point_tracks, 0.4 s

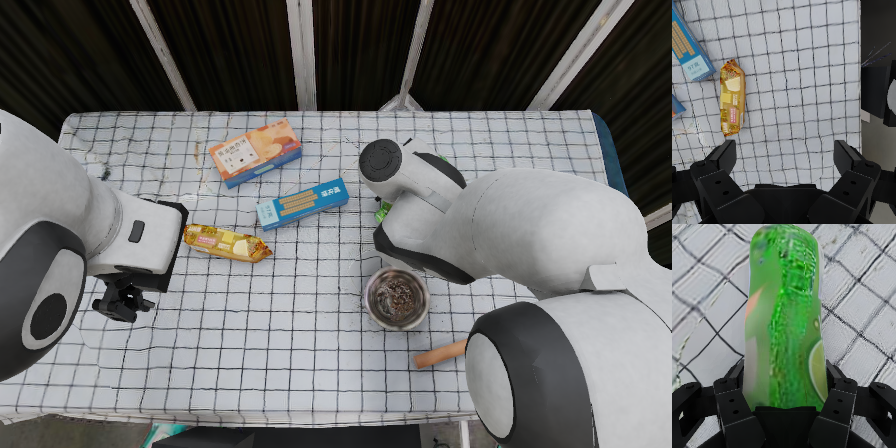R 164 -66 915, 30 9 95, 65 71 -27, 60. L -246 64 546, -2 35 94, -13 93 -35, 85. Camera 852, 1 -36 -93
0: (400.0, 185.4, 0.801)
1: (395.6, 183.1, 0.926)
2: (419.9, 207.4, 0.904)
10: (111.7, 244.6, 0.433)
11: (144.6, 309.1, 0.527)
12: (166.7, 234.8, 0.564)

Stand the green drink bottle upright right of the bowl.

0: (421.8, 156.5, 0.718)
1: (410.7, 173.4, 0.839)
2: (424.3, 186.6, 0.828)
